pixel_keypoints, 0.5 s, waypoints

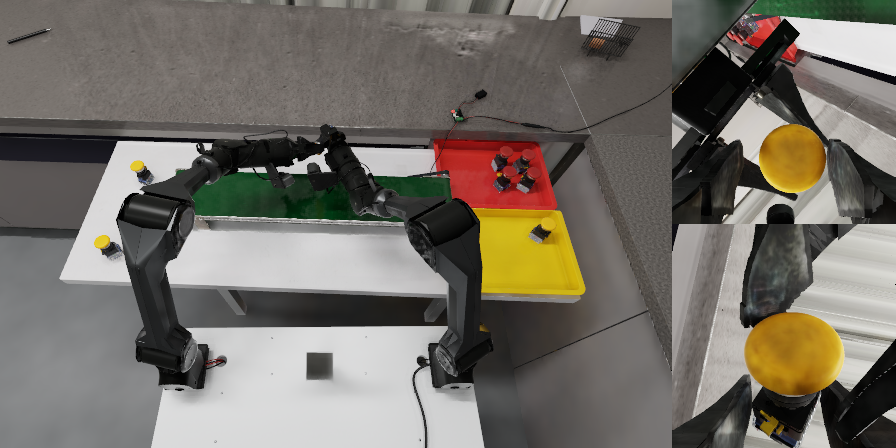R -22 -220 937, -42 -75 52, -20 -48 -86, 42. L -54 -182 915, 86 -16 49, -51 -12 85, 48. Camera 896, 0 -50 -87

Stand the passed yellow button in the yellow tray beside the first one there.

R528440480513394472513379500 L399392459442390473456393469
